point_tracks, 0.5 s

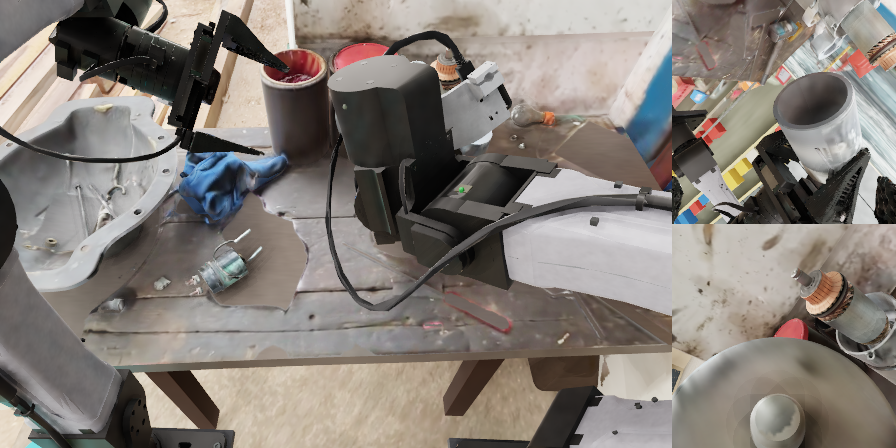R 78 -136 481, 19 -64 74, 58 68 45, 76. L -79 -126 484, 89 28 37, 32 -94 -7, 94. Camera 567, -1 -63 -78
0: (399.1, 157.5, 0.392)
1: (384.8, 61.3, 0.459)
2: (429.2, 132.9, 0.502)
10: (150.1, 63.7, 0.440)
11: (280.8, 58.1, 0.480)
12: (248.2, 158.3, 0.489)

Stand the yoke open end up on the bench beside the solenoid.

0: (387.1, 183.3, 0.397)
1: (383.1, 84.5, 0.457)
2: (396.5, 126.6, 0.495)
10: (164.9, 64.3, 0.450)
11: (292.0, 51.0, 0.483)
12: (266.3, 151.7, 0.479)
